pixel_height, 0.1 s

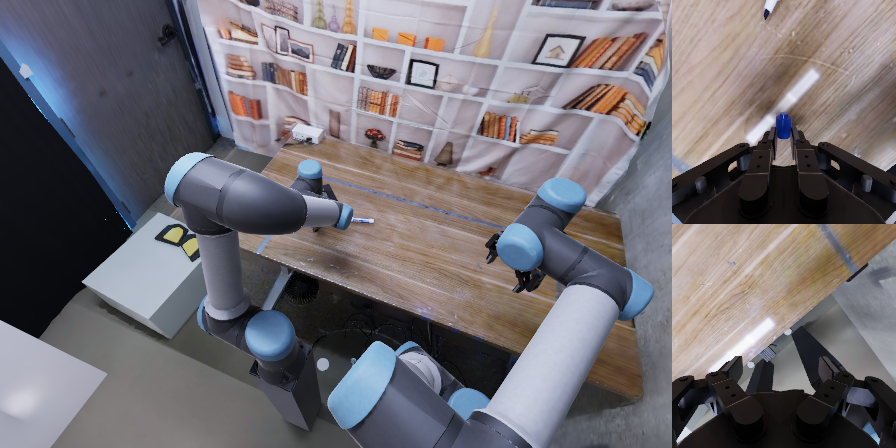R 420 743 421, 0 100 -2, 44 -2 -90, 85. L -81 1009 781, 0 100 -1, 36 -1 -93, 16. Camera 1054, 0 79 62, 100 0 0

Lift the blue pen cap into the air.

L315226046501503500485
